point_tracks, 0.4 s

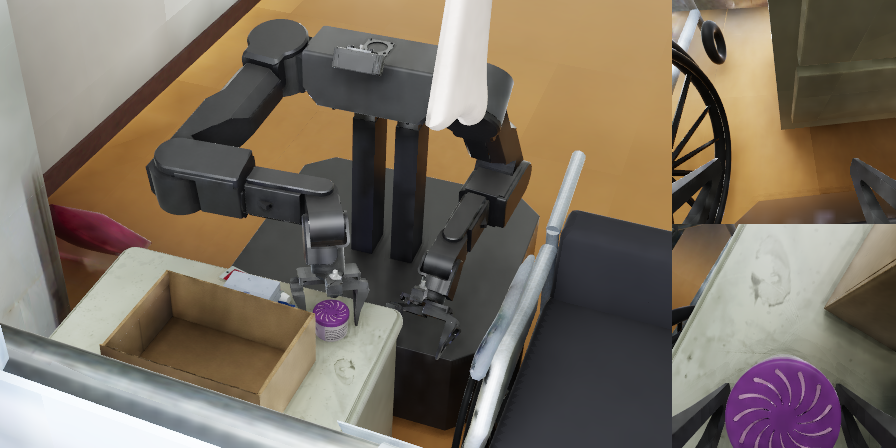R -8 165 1775, 6 97 23, -99 8 -10, 81. L 153 238 2040, -34 93 -15, -90 -27 35, 99. Base. Camera 1230, 0 -79 -61
0: (327.0, 252.9, 1.747)
1: (360.5, 318.2, 1.780)
2: (301.5, 323.4, 1.770)
10: (433.9, 288.1, 2.059)
11: (386.4, 336.2, 2.061)
12: (442.3, 355.0, 2.019)
base: (0.000, 0.000, 0.000)

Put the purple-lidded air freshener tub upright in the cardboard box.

0: (327.1, 255.9, 1.749)
1: (356.0, 321.2, 1.782)
2: (306.1, 325.8, 1.774)
10: (434.0, 288.2, 2.058)
11: (386.5, 336.3, 2.061)
12: (442.5, 355.0, 2.019)
